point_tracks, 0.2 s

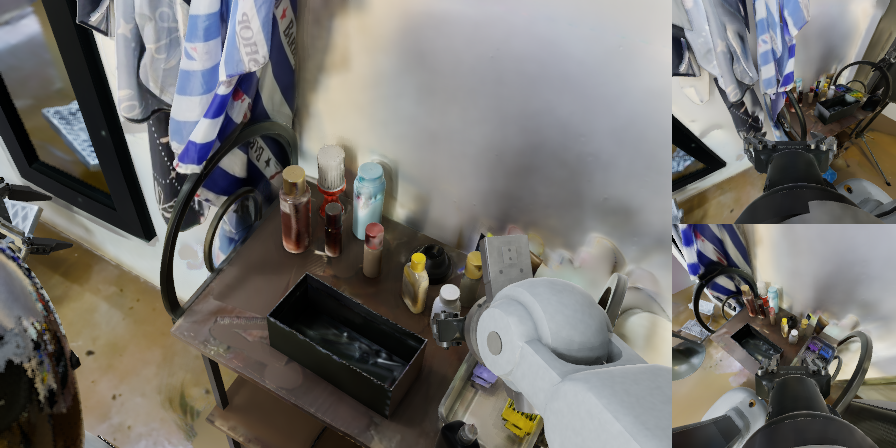R 154 125 818, -3 12 99, 100 -6 4, 42. L -397 -5 951, 68 6 73, 52 66 -54, 102. Camera 947, 0 -66 -75
0: (484.0, 328.3, 0.699)
1: (434.6, 326.1, 0.817)
2: (484.2, 322.8, 0.819)
10: (-27.6, 214.9, 0.864)
11: (75.2, 249.1, 0.918)
12: (50.4, 193.8, 0.984)

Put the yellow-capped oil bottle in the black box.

0: (483.6, 310.2, 0.727)
1: (430.4, 316.1, 0.841)
2: (476.1, 306.9, 0.849)
